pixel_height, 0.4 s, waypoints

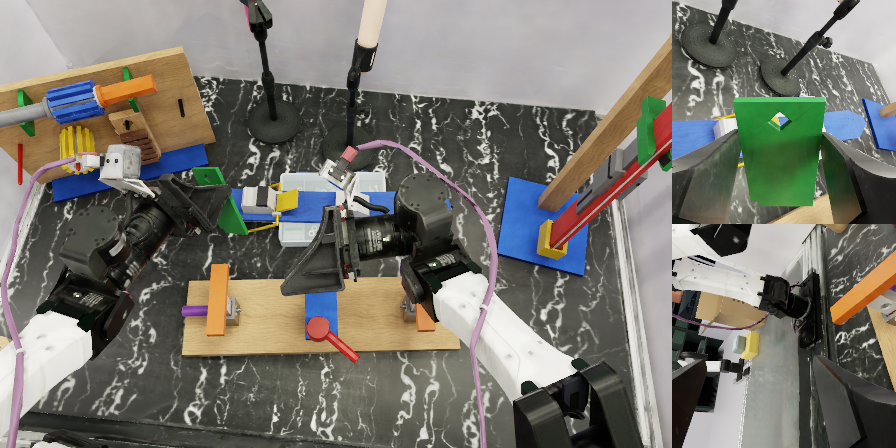R -49 641 216, -99 4 -13, -3 89 46, 80. L -181 674 363, 44 12 89, 78 -54 -32, 58. Camera 893, 1 91 41, 100 -1 0

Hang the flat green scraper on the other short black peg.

R292276252500500500501 L195164185512453537460
